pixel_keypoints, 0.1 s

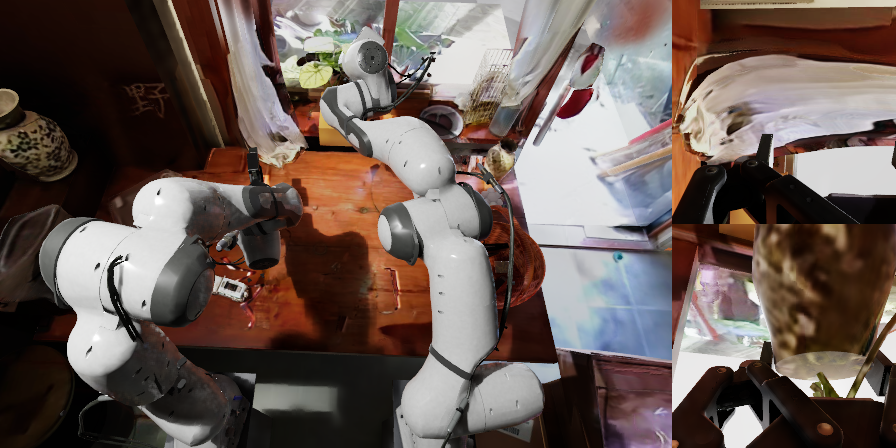R 21 -467 1233, -17 -30 94, -97 21 -11, 71. L -223 -176 1151, -17 -79 59, -1 -60 -80, 89. Camera 1156, 0 -48 -88

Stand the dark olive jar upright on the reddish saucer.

R515268507514269504499274508 L423454500
